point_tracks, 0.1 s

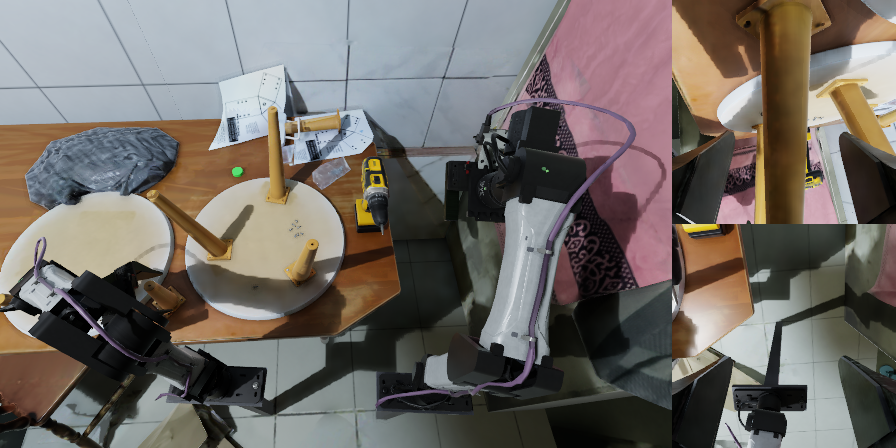R 255 -18 677, 0 1 100, 100 4 0, 87. L -402 159 820, 31 18 93, -37 -88 29, 86. Camera 891, 1 -51 -86
0: (501.2, 211.6, 0.557)
1: (443.4, 213.3, 0.677)
2: (500.3, 215.7, 0.677)
10: (112.3, 294.1, 0.708)
11: (154.2, 272.3, 0.836)
12: (164.6, 316.2, 0.805)

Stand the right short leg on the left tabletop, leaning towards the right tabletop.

0: (501.2, 211.7, 0.557)
1: (443.4, 213.3, 0.677)
2: (500.3, 215.7, 0.677)
10: (112.3, 294.1, 0.708)
11: (154.3, 272.9, 0.835)
12: (164.5, 315.5, 0.805)
